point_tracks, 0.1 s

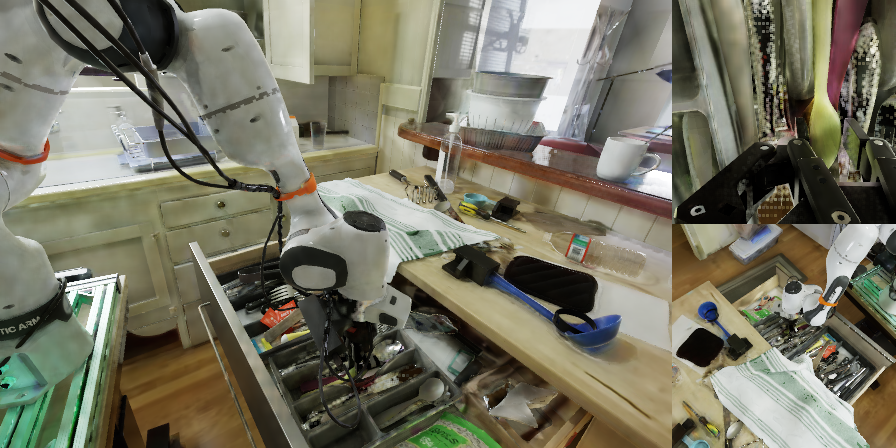R 43 298 675, 0 89 46, -37 -43 82, 32. Camera 417, 4 -89 -45
0: (359.1, 326.1, 0.619)
1: (362.5, 380.0, 0.653)
2: (351.8, 359.8, 0.696)

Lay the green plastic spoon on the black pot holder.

0: (359.3, 326.8, 0.618)
1: (362.5, 379.9, 0.654)
2: (352.4, 361.0, 0.694)
